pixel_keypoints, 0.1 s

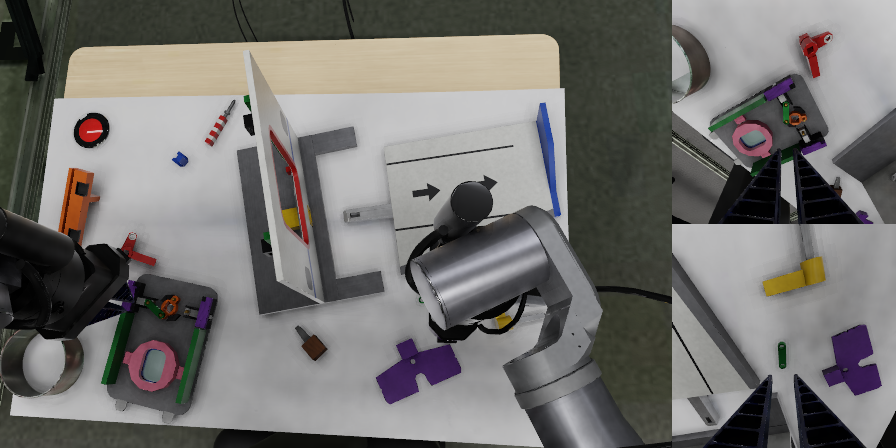R 131 96 790, 6 21 98, -4 98 -20, 23. L -271 101 772, 13 23 97, 65 -76 9, 14. Camera 856, -13 -21 -97

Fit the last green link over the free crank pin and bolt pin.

R604597515598589512598632513 L237601500297604500281631500
